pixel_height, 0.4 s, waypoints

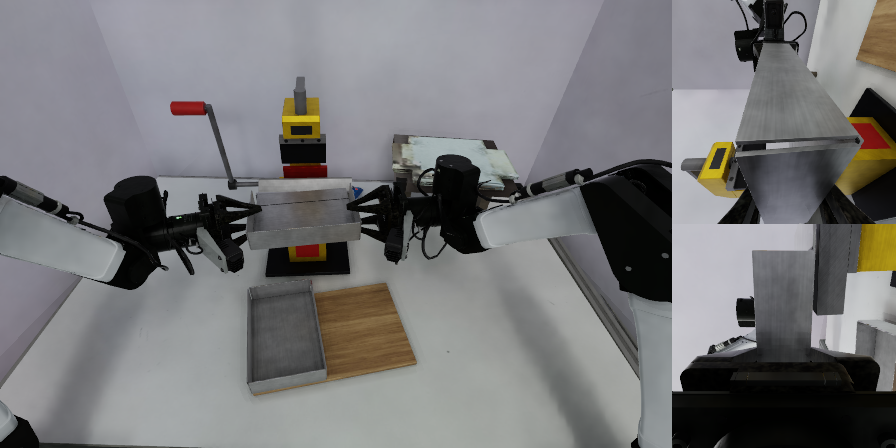R 36 391 466, -100 4 -6, 4 100 -3, 41. L -141 397 462, 93 7 35, -5 100 -6, 41. Camera 589, 1 66 75, 100 -1 0

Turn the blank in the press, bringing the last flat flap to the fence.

R351209194502503500496 L258209191499503501497
